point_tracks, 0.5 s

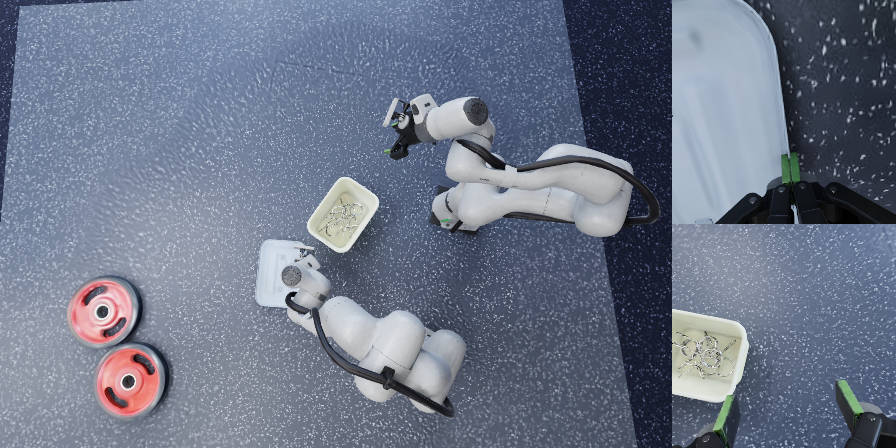R 178 -278 1085, -46 -3 89, 29 -95 12, 87. L -136 215 1406, 3 14 99, 100 7 -3, 2. Camera 1445, 0 -14 -99
0: (414.3, 131.9, 0.979)
1: (385.6, 154.9, 1.079)
2: (394.3, 125.0, 1.092)
10: (300.6, 274.7, 1.287)
11: (306.8, 274.5, 1.405)
12: (301.8, 274.1, 1.406)

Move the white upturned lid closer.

10: (299.4, 274.9, 1.256)
11: (305.4, 274.6, 1.375)
12: (300.6, 274.3, 1.375)
